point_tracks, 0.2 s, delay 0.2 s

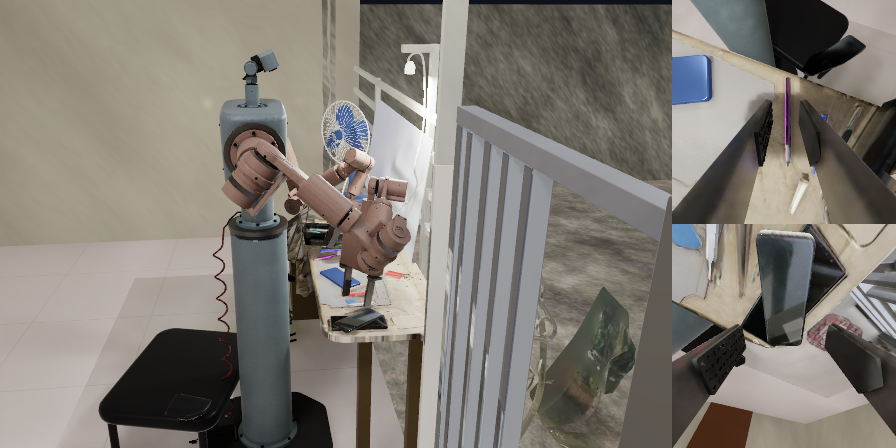R 60 210 1709, -13 97 22, 69 25 -68, 78. L -28 70 2187, -44 90 8, -47 -30 83, 25. Camera 875, 0 -94 -34
0: (362.5, 257.1, 1.682)
1: (344.9, 291.3, 1.742)
2: (369.0, 302.6, 1.676)
10: (342.7, 213.8, 2.177)
11: (325.7, 241.1, 2.205)
12: (331.3, 245.1, 2.168)

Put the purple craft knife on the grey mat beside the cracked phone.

0: (362.5, 257.1, 1.682)
1: (344.8, 291.2, 1.743)
2: (369.1, 302.6, 1.675)
10: (340.8, 220.6, 2.183)
11: (323.7, 247.6, 2.211)
12: (329.3, 251.8, 2.174)
